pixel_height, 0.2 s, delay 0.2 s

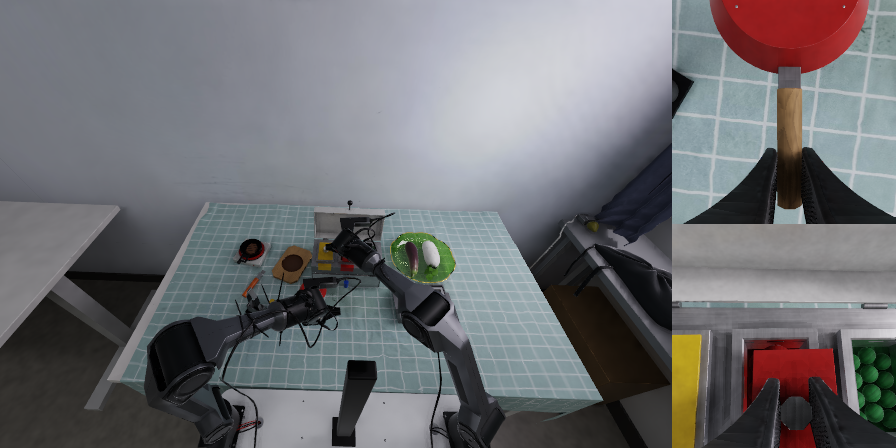R 64 708 578, 12 81 57, 99 -11 -5, 16. L -46 753 356, -3 95 31, 100 0 10, 13. Camera 865, 2 71 70, 100 -2 0

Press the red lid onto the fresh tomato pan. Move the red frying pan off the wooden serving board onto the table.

R348246163505498503485 L325322060503490500487
